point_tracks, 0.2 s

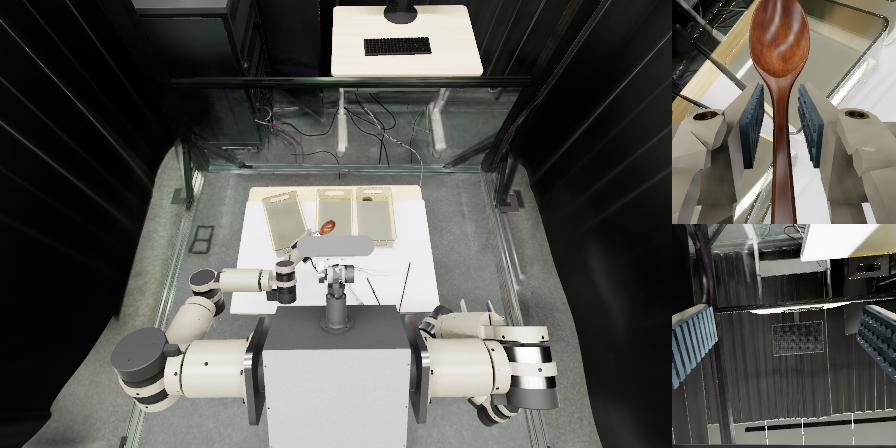R 455 254 1126, 1 -70 71, -100 -6 -5, 76. L -65 45 1290, 27 -26 93, 65 76 2, 21. Camera 1303, -1 -48 -87
0: (486.0, 335.8, 1.041)
1: (489.1, 302.2, 1.128)
2: (460.5, 300.9, 1.124)
10: (307.6, 245.9, 1.179)
11: (322.1, 240.0, 1.291)
12: (315.0, 231.7, 1.290)

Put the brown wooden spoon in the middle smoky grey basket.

10: (308.6, 237.1, 1.178)
11: (322.2, 229.8, 1.288)
12: (319.3, 225.4, 1.287)
